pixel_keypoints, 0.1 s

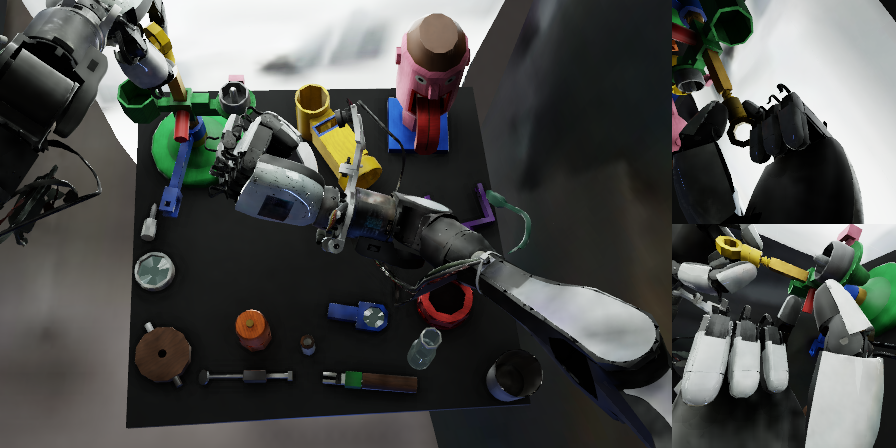R -102 -119 813, -52 -42 75, 84 -8 53, 20, tips 42 89 60, 44 44 65, 24 70 -1, 38 69 -17, 50 68 -32. L -192 -188 766, 55 19 82, -20 -91 35, 19, tips 23 -89 74, 22 -42 76, 20 -72 15, 37 -71 4, 53 -69 -8. Camera 854, 0 -37 -93

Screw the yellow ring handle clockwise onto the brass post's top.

R465401500399349497434349501t500500500i500500500 L240184487328235489333256498t500500500i500500500
